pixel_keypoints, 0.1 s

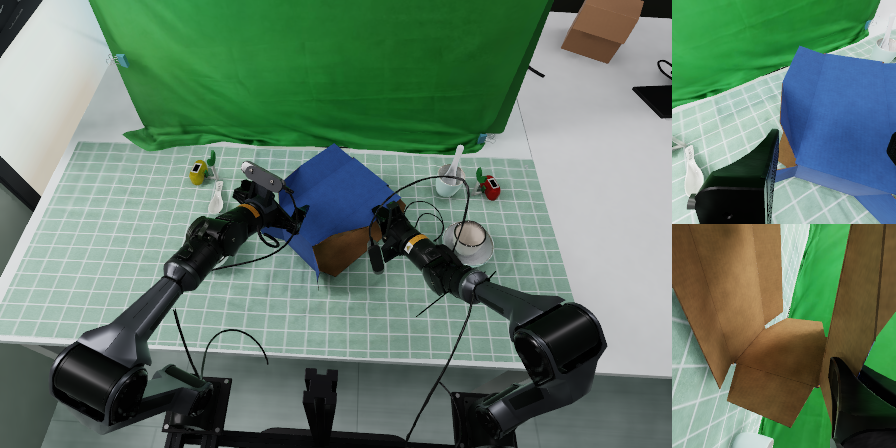R 96 -25 928, -46 -54 70, -22 -70 -68, 3. L -108 -52 860, 38 -32 87, 86 47 -20, 93. Camera 938, 3 -52 -85

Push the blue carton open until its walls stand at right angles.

R574531496543488493542481498 L419441509478452495433421520
